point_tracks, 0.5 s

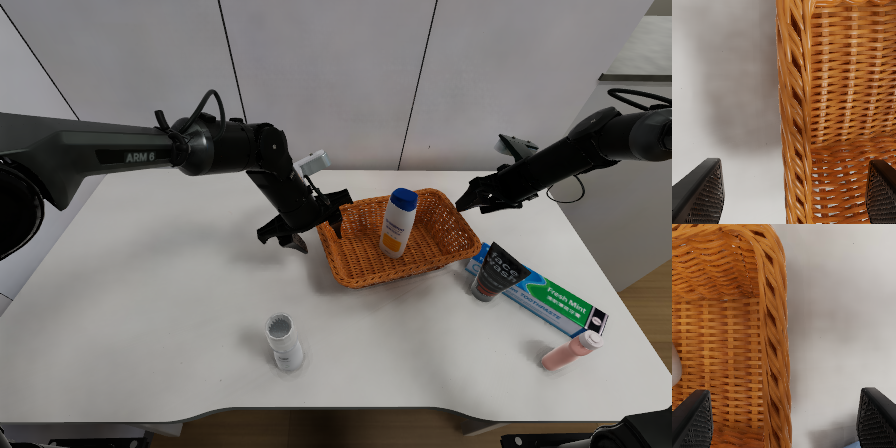R 275 -37 604, -44 37 81, 89 7 45, 61. L -29 26 549, 32 56 76, 91 -41 -9, 61. Camera 552, 1 -65 -76
0: (532.5, 175.1, 0.506)
1: (459.8, 203.6, 0.585)
2: (487.4, 207.5, 0.622)
10: (291.2, 196.9, 0.457)
11: (340.3, 229.4, 0.545)
12: (300.0, 247.3, 0.552)

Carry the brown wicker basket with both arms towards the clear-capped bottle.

0: (512.8, 186.4, 0.535)
1: (446.1, 212.4, 0.614)
2: (472.9, 215.4, 0.651)
10: (299.2, 209.8, 0.482)
11: (344.6, 238.2, 0.572)
12: (306.8, 255.7, 0.578)
